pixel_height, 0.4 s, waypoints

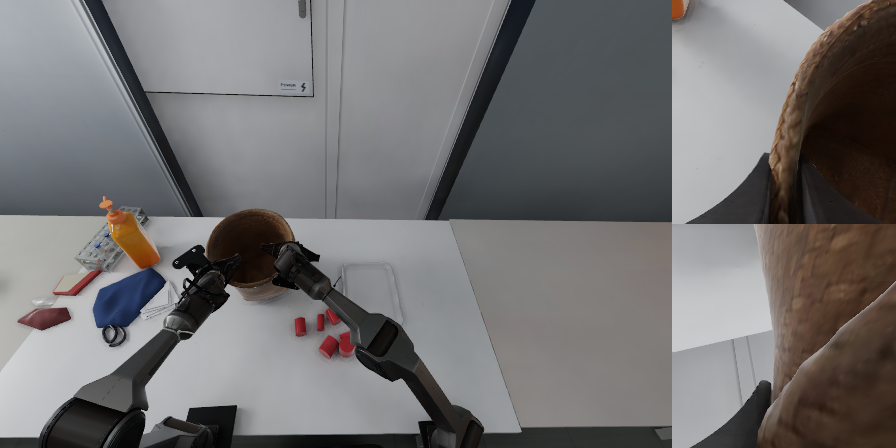R -118 672 512, -13 70 71, -97 -23 5, 12. L -326 669 436, -34 63 70, 77 -23 59, 15. Camera 897, 2 73 68, 100 -3 0

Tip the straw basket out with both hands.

R294255224488499501488 L216274237489498500485
